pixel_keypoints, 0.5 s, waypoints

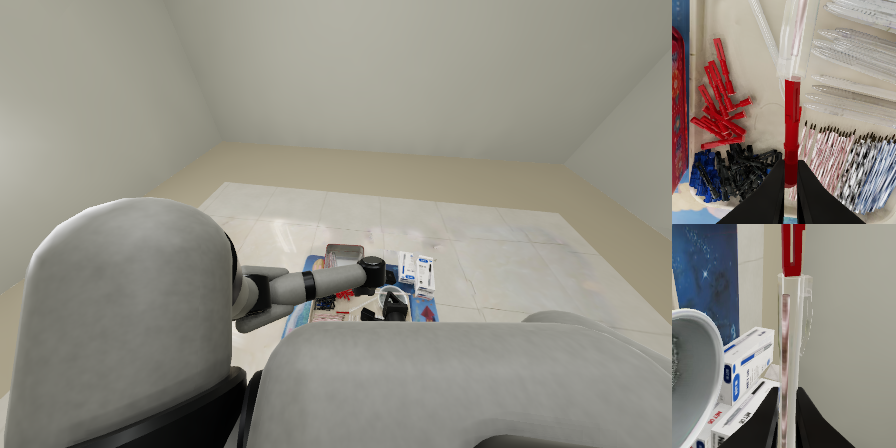R 194 256 675, 6 -46 89, 0 -89 -46, 8. L 86 246 676, 0 73 69, 8 69 -72, 6. Base. Camera 808, 0 -70 -71

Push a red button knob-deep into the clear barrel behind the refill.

R561653500553608496554604504 L528575498525605504524599493 B500500500
